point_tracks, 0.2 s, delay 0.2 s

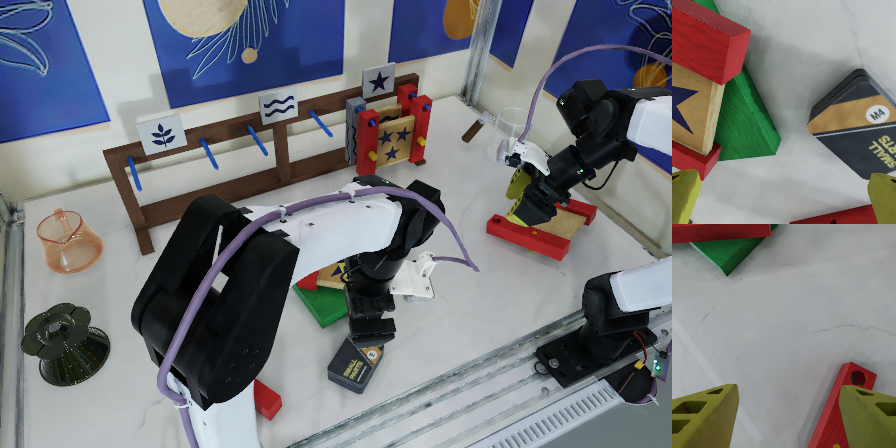R 305 -32 819, -54 50 67, 26 -66 71, 55. L 32 124 725, -15 54 83, 17 84 -52, 92. Camera 693, 0 -71 -70
0: (573.6, 164.8, 0.739)
1: (512.5, 219.6, 0.793)
2: (512.4, 192.3, 0.846)
10: (374.1, 268.8, 0.626)
11: (364.1, 340.6, 0.696)
12: (350.3, 272.4, 0.754)

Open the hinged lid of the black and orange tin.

0: (573.7, 164.8, 0.738)
1: (512.5, 219.6, 0.793)
2: (512.5, 192.2, 0.845)
10: (397.7, 295.0, 0.612)
11: (358.4, 363.5, 0.675)
12: (370.9, 294.7, 0.741)
